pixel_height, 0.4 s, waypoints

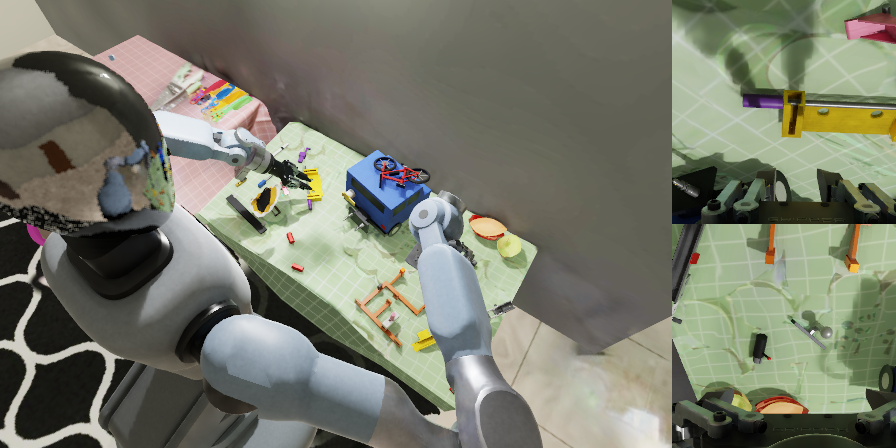R 281 869 500, 33 87 36, -74 1 67, 103. L -87 1039 834, 69 71 12, -18 0 98, 34. Camera 1122, 0 84 55, 100 0 0

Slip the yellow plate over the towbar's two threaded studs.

R446246253500500500500 L313195028501504499498
